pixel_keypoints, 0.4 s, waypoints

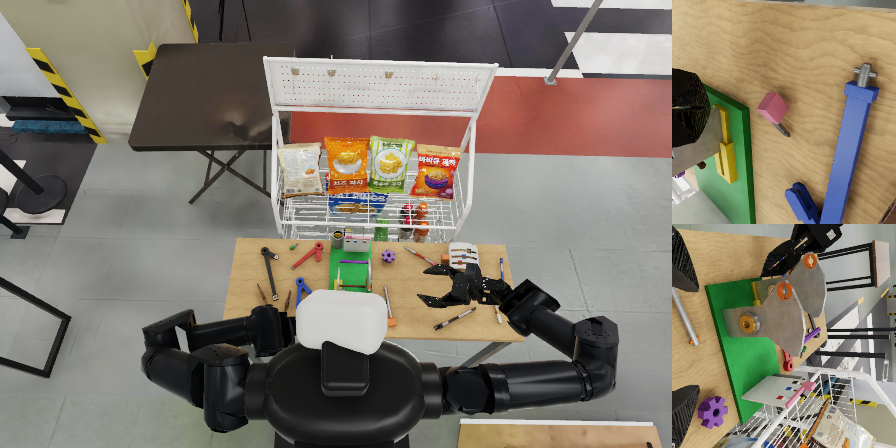R 264 190 1282, -84 -4 55, 34 -81 47, 80. L -4 281 1352, 52 -4 85, -30 -94 13, 0. Camera 1347, 1 -50 -86

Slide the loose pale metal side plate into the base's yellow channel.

R619595500577611498586566501 L479635501499618501501627501
